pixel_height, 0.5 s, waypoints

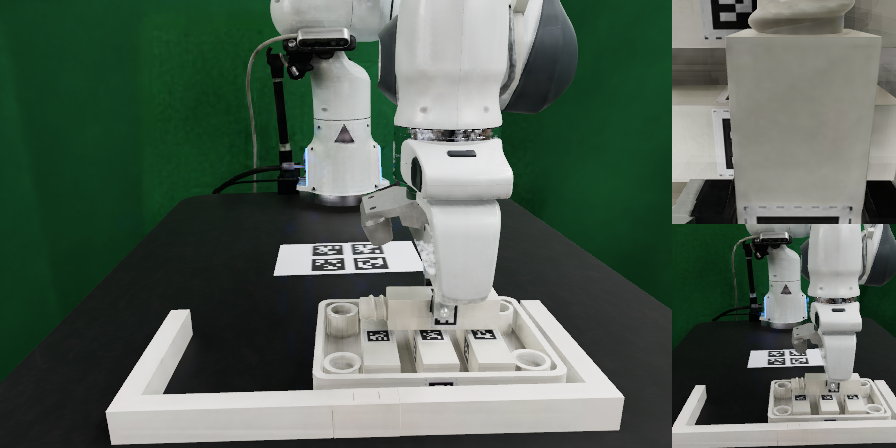R 90 204 441, -1 100 0, 1 0 100, 30. Camera 274, -1 29 96, 100 2 0

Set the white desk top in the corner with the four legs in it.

R438299065500500500492
